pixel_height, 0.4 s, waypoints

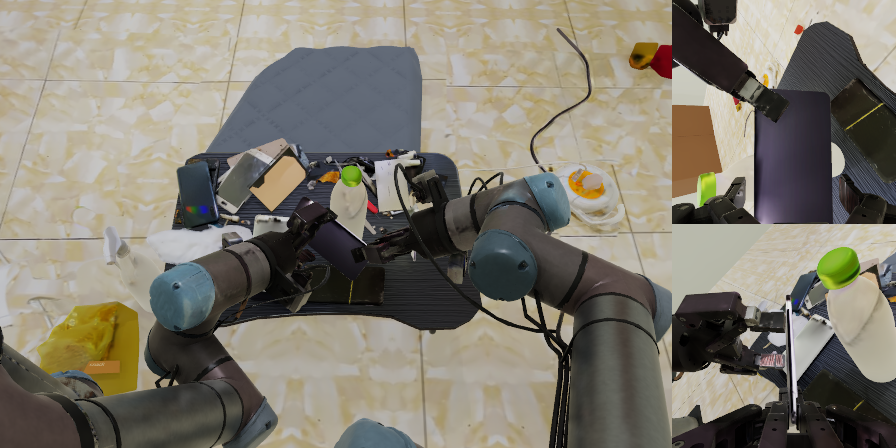R 58 789 358, -75 66 5, 54 57 61, 7. L -9 800 399, 57 57 59, -39 82 -42, 87. Camera 967, 2 89 46, 100 -2 0

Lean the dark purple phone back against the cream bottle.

R362253178500500500493 L312234184500500500501
